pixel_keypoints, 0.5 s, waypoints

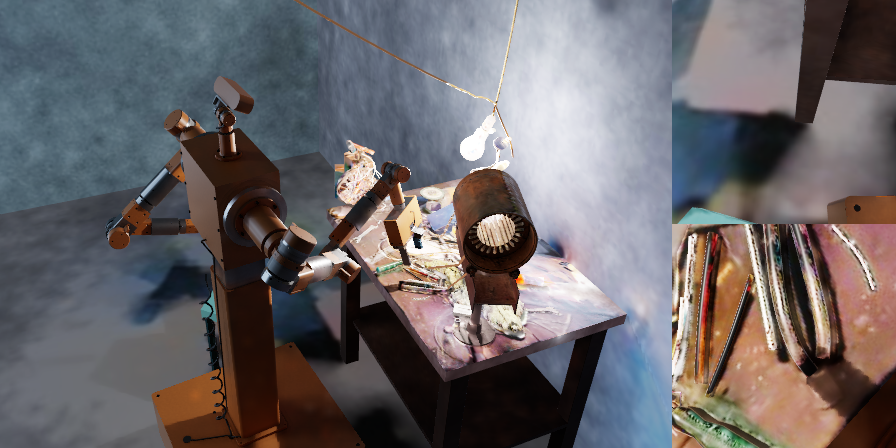R 238 89 2180, 29 87 41, -45 50 -74, 88. L -231 75 2562, 67 34 66, 47 50 -73, 88. Base. Camera 1426, 0 -83 -56

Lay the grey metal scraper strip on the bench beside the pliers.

R567493500582529500569557500 L413516500443542500431519500 B524506503
